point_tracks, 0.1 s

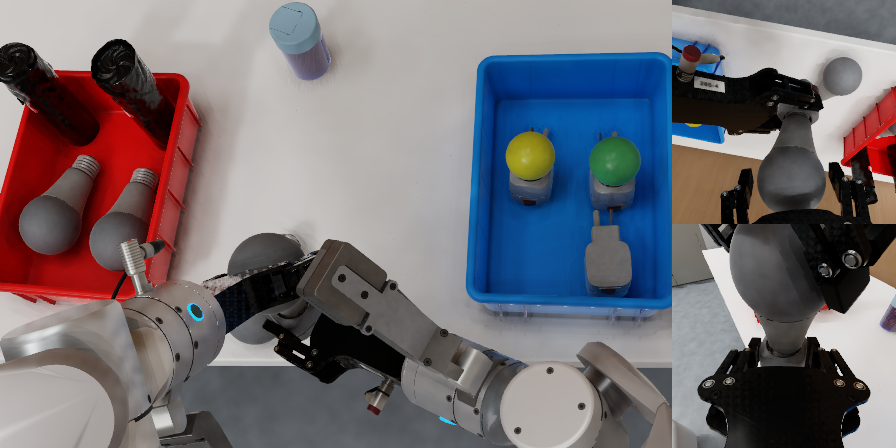R -34 65 783, -70 -25 67, 50 -84 21, 45. L -51 39 715, 29 -17 94, -91 24 33, 72. Camera 870, -21 -35 -91
0: (404.2, 353.9, 0.702)
1: (274.2, 338.0, 0.776)
2: (314.9, 269.8, 0.789)
10: (199.4, 318.1, 0.602)
11: (214.2, 289.6, 0.730)
12: (324.4, 262.3, 0.700)

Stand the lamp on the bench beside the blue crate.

0: (404.3, 354.0, 0.702)
1: (288.5, 314.3, 0.781)
2: (301.0, 293.2, 0.785)
10: (183.0, 294.8, 0.591)
11: (200.5, 269.2, 0.719)
12: (312.3, 240.1, 0.689)
